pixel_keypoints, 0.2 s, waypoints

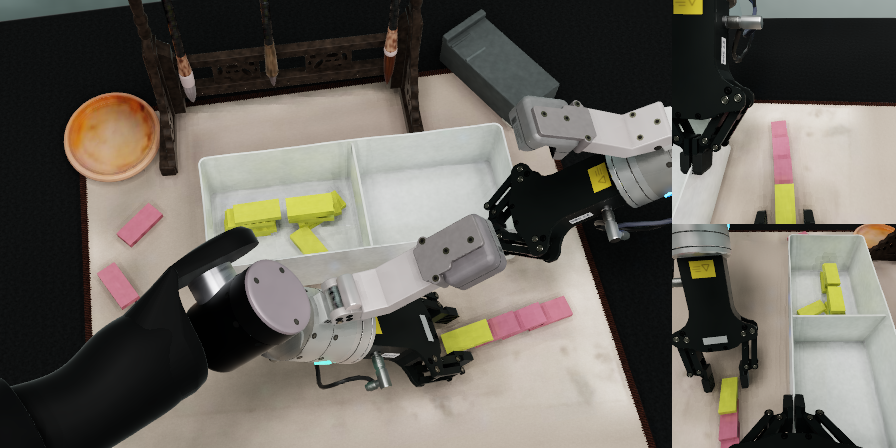R 132 11 814, -76 37 53, -13 -89 44, 2. L 107 104 817, 68 15 72, 26 86 -43, 36. Camera 804, 0 -44 -90

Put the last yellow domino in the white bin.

R761441500645531501641505499 L537659507630709508612633506
